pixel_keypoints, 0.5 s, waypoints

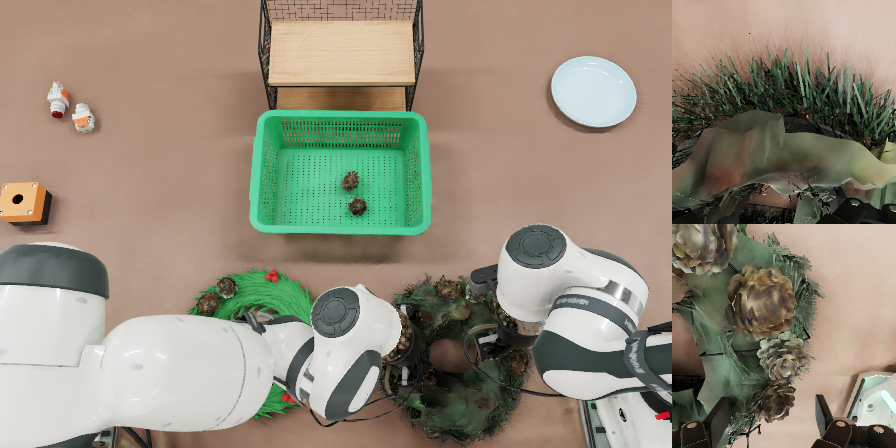R 317 227 938, 22 58 79, 96 -27 -8, 73. L 161 236 992, 45 33 83, 3 -93 35, 89. Camera 1051, -2 -36 -93

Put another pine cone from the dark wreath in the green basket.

R684654504655707503705689504 L562678515583651514584735516
